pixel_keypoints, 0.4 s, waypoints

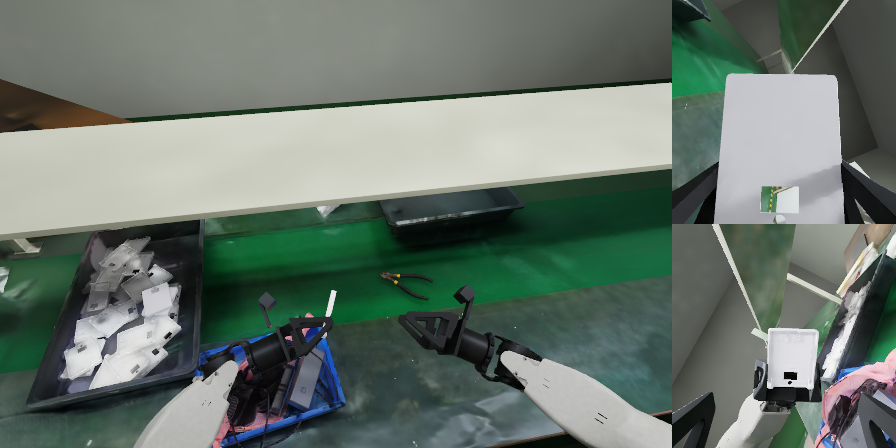R 140 185 645, -92 -37 14, 0 35 94, 89. L -19 197 649, 90 -37 21, 7 -36 -93, 67. Base. Camera 837, 0 -71 -70

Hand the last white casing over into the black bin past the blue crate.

R643685495591642490576648500 L403694483464648544461652482
